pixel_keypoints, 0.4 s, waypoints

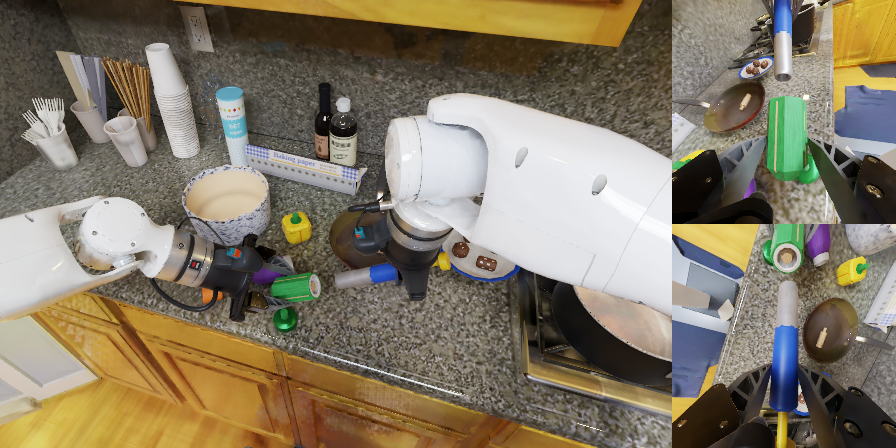R 101 72 612, 1 45 89, -3 -89 45, 27. L -86 115 686, 76 36 54, -6 87 -49, 49. Camera 668, 0 -69 -72

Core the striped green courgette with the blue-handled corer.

R576520500564576510563558490 L399566502459607517460585487
